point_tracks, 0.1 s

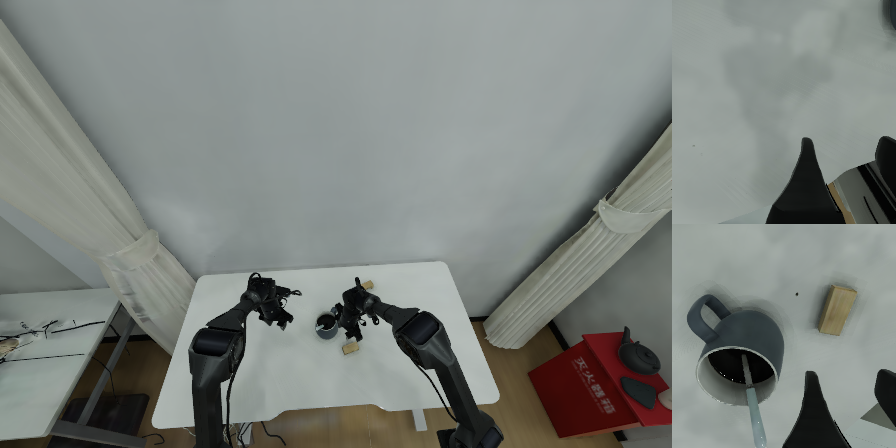R 35 385 989, -10 73 68, 52 62 -58, 45. L -209 357 981, 7 75 65, 94 18 -30, 49. Camera 1117, -1 -69 -73
0: (350.5, 314.0, 0.907)
1: (341.0, 323.3, 1.008)
2: (350.8, 338.6, 0.970)
10: (270.1, 304.9, 0.902)
11: (286.1, 326.5, 0.970)
12: (269.3, 320.9, 0.991)

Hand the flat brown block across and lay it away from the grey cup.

0: (360.4, 316.9, 0.926)
1: (348.0, 325.8, 1.024)
2: (356.4, 342.0, 0.984)
10: (270.0, 304.8, 0.902)
11: (285.8, 326.4, 0.971)
12: (269.5, 321.0, 0.991)
